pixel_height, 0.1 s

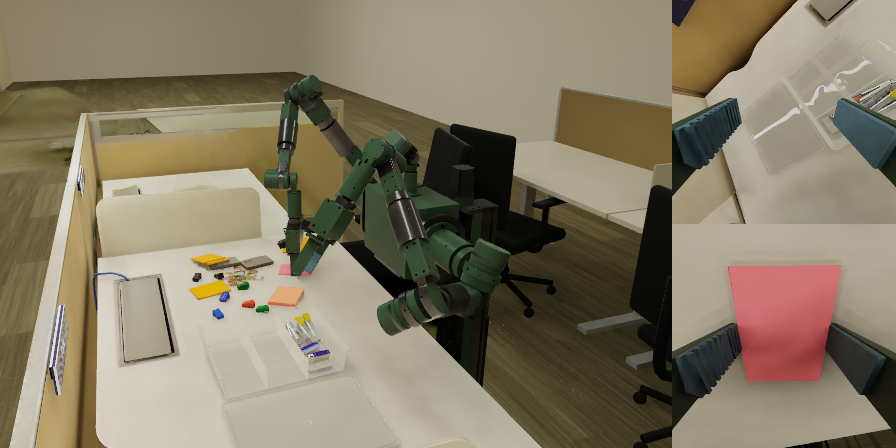R -128 778 1738, -1 100 0, 2 0 100, 75. L -67 512 1143, -52 82 -23, 18 38 91, 86. Base. Head -18 46. Camera 791, 0 34 94, 100 0 0

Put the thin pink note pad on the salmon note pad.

R296266016500500500491 L304267279500500500500 B500500500 E500500
